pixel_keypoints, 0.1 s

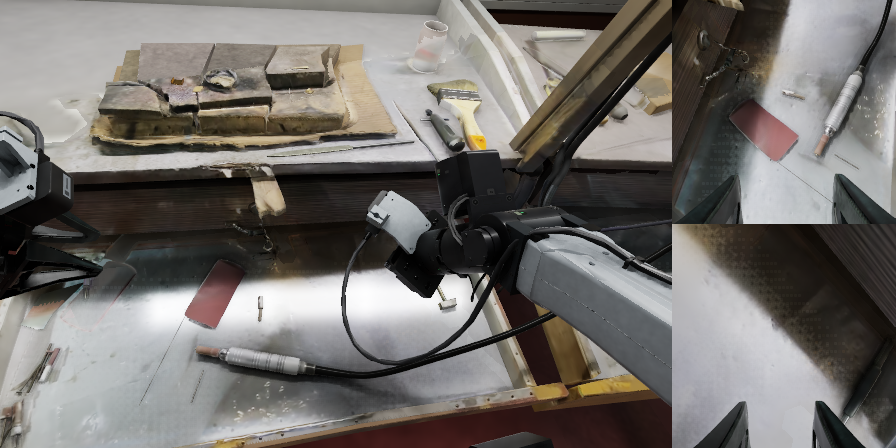R 93 51 553, -36 15 92, 57 -74 35, 33. L -269 28 389, 57 23 79, 39 77 -51, 45. Camera 622, 10 -58 -81

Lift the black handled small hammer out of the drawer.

R623553544563576538585541539 L113500500252580497250503503
